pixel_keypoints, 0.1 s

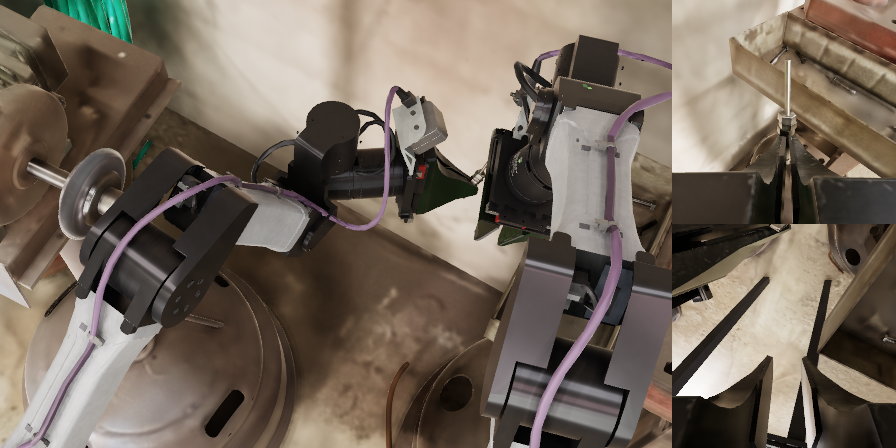R 171 6 927, -21 22 95, 96 24 15, 23. L 157 -47 1014, 99 -8 12, 13 82 -56, 3. Camera 1907, 0 -45 -89

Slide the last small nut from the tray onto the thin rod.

R706483482640523483672536482 L516386482606374519600358516
